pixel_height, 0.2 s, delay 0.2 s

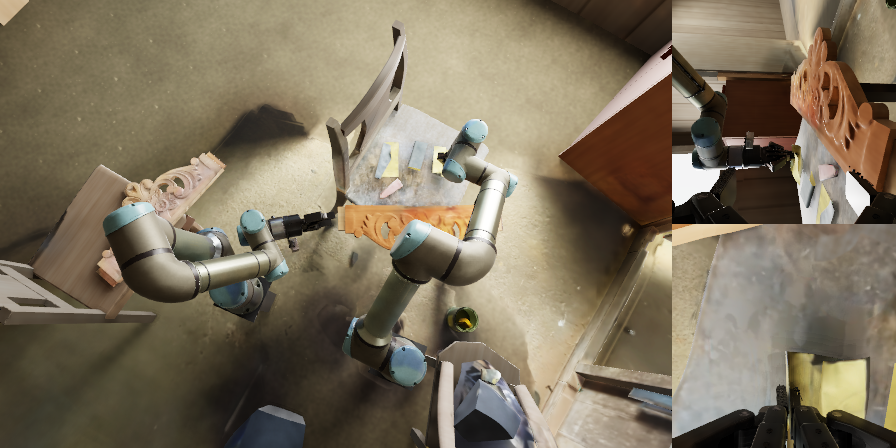R 433 1495 570, 0 100 1, -98 0 20, 4. L -10 1391 340, 97 14 21, -13 99 -3, 87. Camera 1529, 0 97 22, 100 0 0

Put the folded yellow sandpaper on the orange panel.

R451166075500500500496 L333219138500500500501
